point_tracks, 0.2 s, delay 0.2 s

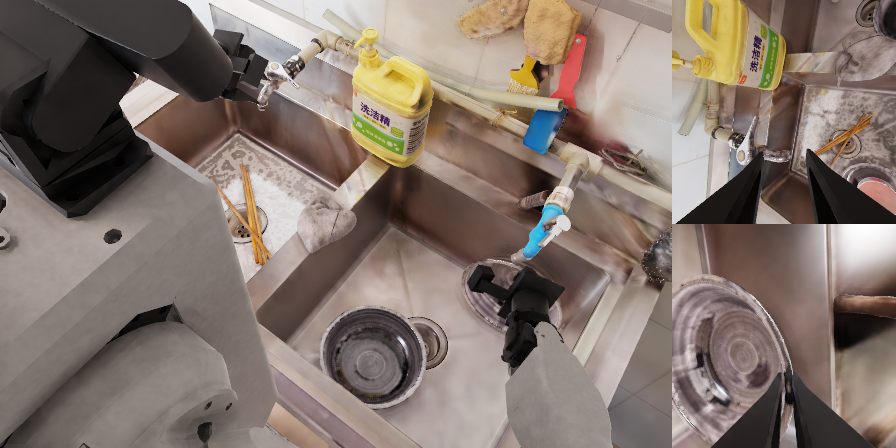R 349 91 962, 28 -46 85, 33 -78 -53, 9. L -131 -223 870, 57 23 79, -39 92 1, 38. Camera 1041, 0 -56 -83
0: (530.5, 313.7, 0.861)
1: (524.1, 279.9, 0.970)
2: (532.6, 268.1, 0.954)
10: (199.8, 52.5, 0.775)
11: (249.4, 104.5, 0.870)
12: (263.1, 71.6, 0.870)

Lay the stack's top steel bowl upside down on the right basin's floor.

0: (529.4, 316.8, 0.863)
1: (523.0, 283.1, 0.973)
2: (531.2, 271.6, 0.958)
10: (199.8, 52.6, 0.775)
11: (249.2, 105.0, 0.870)
12: (263.3, 71.1, 0.870)
